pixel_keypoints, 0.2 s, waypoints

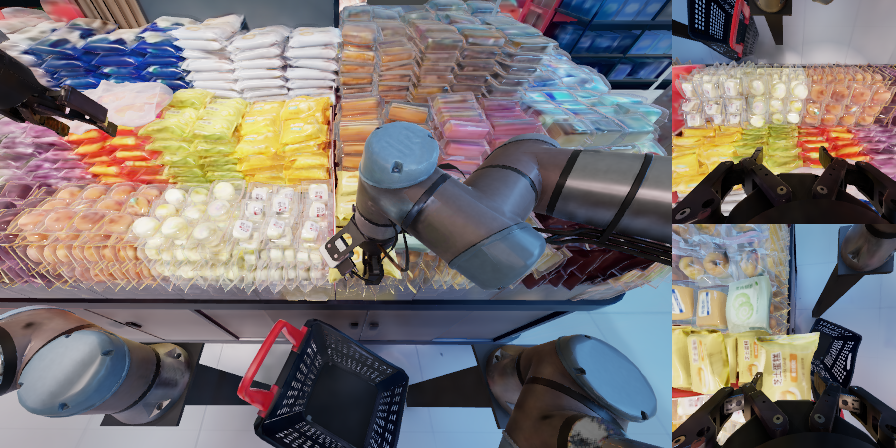R 65 72 510, -1 47 88, 3 88 -47, 82. L -476 -180 453, 0 19 98, -100 -1 0, 88. Camera 813, 0 -62 -79

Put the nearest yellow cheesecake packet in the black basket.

R536613375525593404529669401
